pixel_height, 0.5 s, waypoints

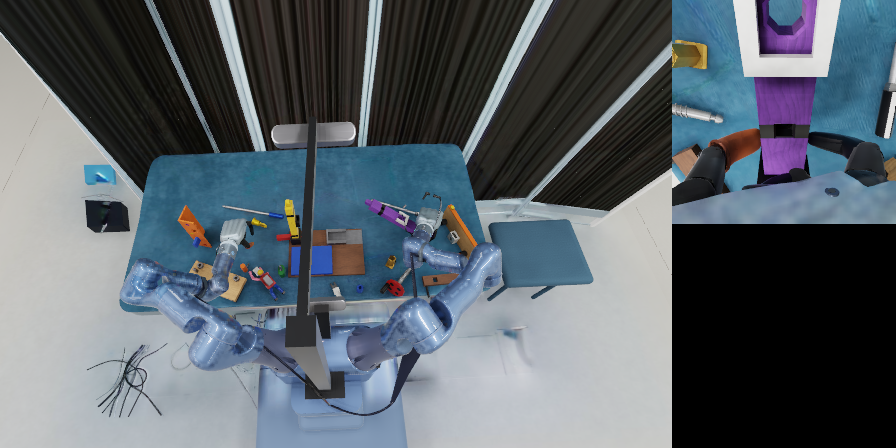R 302 1167 603, -12 99 -3, 35 7 93, 35, tips 2 99 115, -9 129 135, -13 79 74, -29 85 66, -47 88 59. L -314 1158 565, 48 88 7, -8 -3 100, 29, tips -2 101 113, 14 129 134, 23 76 91, 36 82 76, 55 87 71. Camera 1265, -1 88 48, 100 1 0

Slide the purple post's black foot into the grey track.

R397229094514483562465t500500500i500499500r500500500 L252239107500500500507t500500499i500500500
